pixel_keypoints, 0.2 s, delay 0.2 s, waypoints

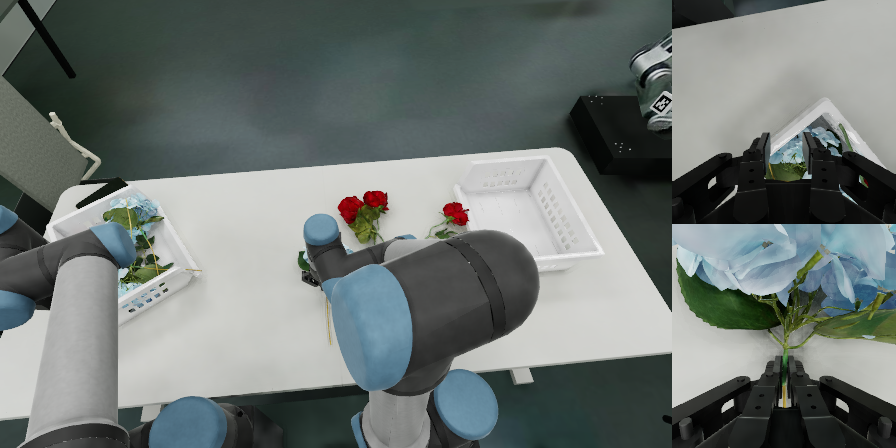R -26 173 1036, 2 57 82, 100 -4 0, 4. L -536 159 810, 2 56 83, -100 -4 5, 30. Camera 976, -2 -57 -82

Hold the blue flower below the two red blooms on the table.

R477512497477547497483547498 L218572499243608499265610499
